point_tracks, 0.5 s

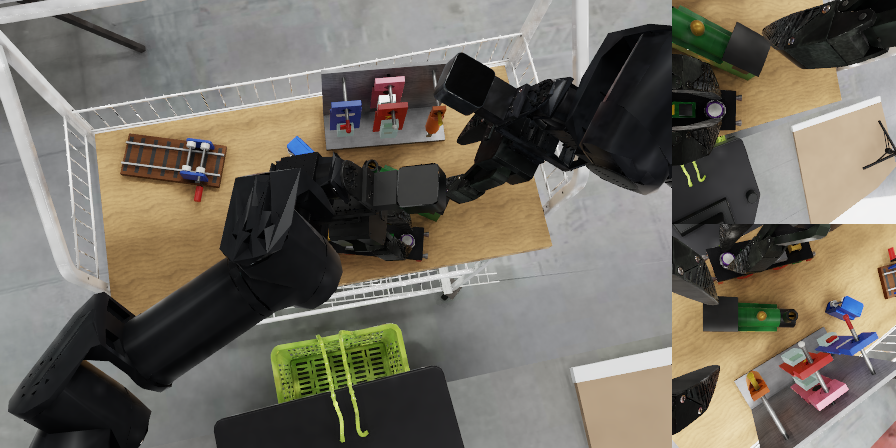R 156 -82 857, -33 8 94, 40 -89 22, 64. L 97 19 888, 49 25 83, -7 97 -24, 25. Camera 979, 0 -23 -97
0: (503.1, 146.0, 0.744)
1: (440.7, 190.8, 0.848)
2: (462.8, 136.8, 0.866)
10: (366.6, 215.6, 0.788)
11: (404.5, 253.6, 0.882)
12: (406.0, 222.5, 0.893)

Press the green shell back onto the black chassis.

0: (502.9, 146.3, 0.744)
1: (440.5, 191.1, 0.848)
2: (462.8, 136.9, 0.866)
10: (362.4, 209.8, 0.764)
11: (401.8, 249.9, 0.858)
12: (403.5, 217.2, 0.870)
